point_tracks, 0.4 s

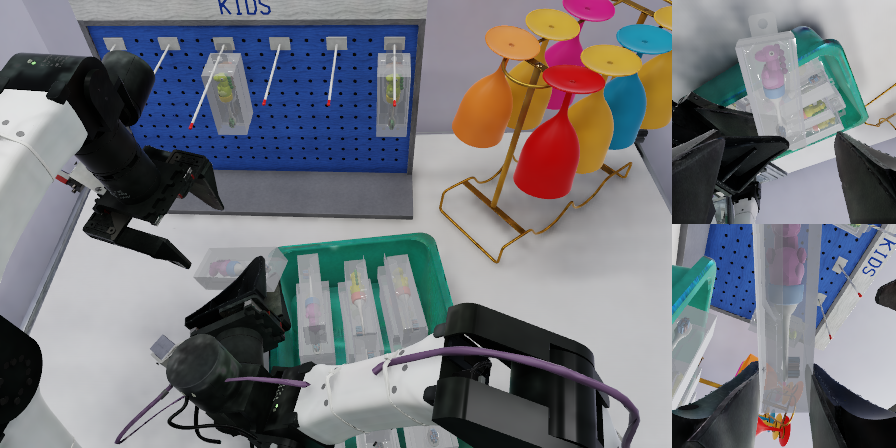R -97 68 699, -14 -66 73, -42 -63 -65, 29. L -178 10 679, 20 52 83, 38 -82 43, 83. Camera 751, -4 -65 -76
0: (266.2, 354.4, 0.611)
1: (271.1, 287.0, 0.715)
2: (251.7, 265.7, 0.683)
10: (148.5, 174.9, 0.579)
11: (214.3, 198.9, 0.701)
12: (174.4, 266.5, 0.657)

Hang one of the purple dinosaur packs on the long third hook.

0: (250.1, 355.7, 0.612)
1: (254.8, 279.4, 0.705)
2: (239.3, 265.5, 0.680)
10: (150.8, 178.7, 0.586)
11: (217.0, 206.6, 0.705)
12: (180.1, 273.3, 0.656)
